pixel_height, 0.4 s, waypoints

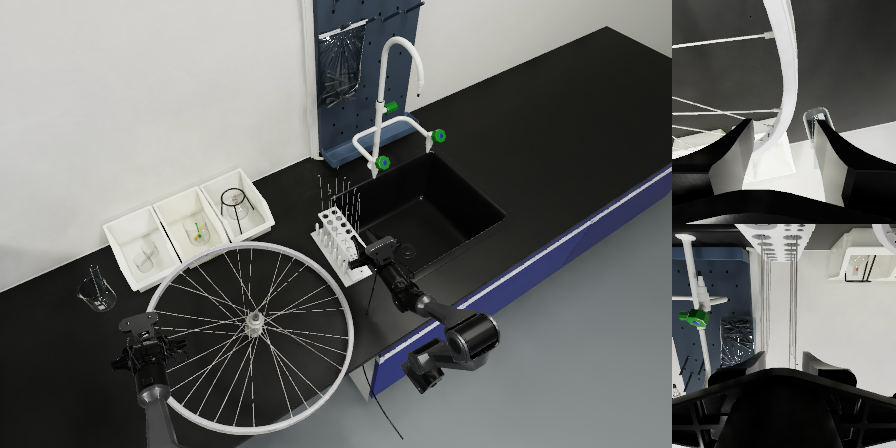R 75 1016 748, -48 -1 87, -87 2 -48, 40. L -463 1049 424, -39 79 47, -88 -18 -44, 48. Camera 1235, 0 79 62, 100 0 0

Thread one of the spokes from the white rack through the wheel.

R354229215498499500499 L148359146501500501501
